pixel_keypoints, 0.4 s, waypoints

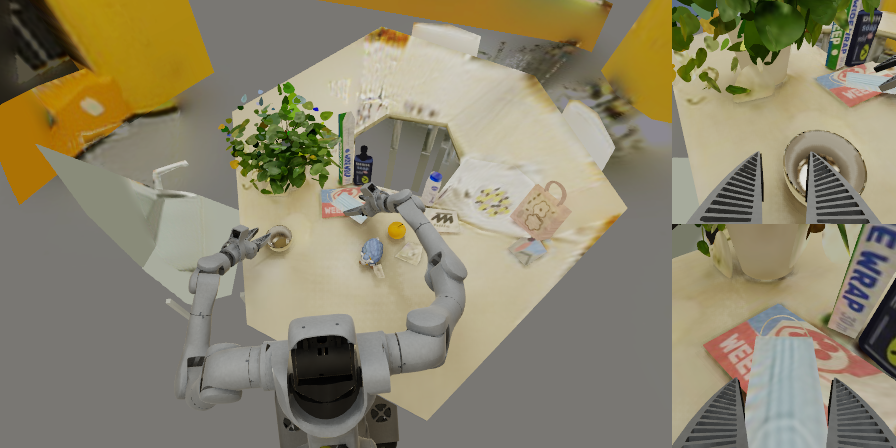R 77 -83 1552, -53 -1 85, 64 -66 39, 98. L -294 37 1411, 33 -33 88, 92 33 -22, 50. Camera 1325, -2 -51 -86

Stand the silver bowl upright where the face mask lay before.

R534471500508486499526458502 L418529541439516540427510537
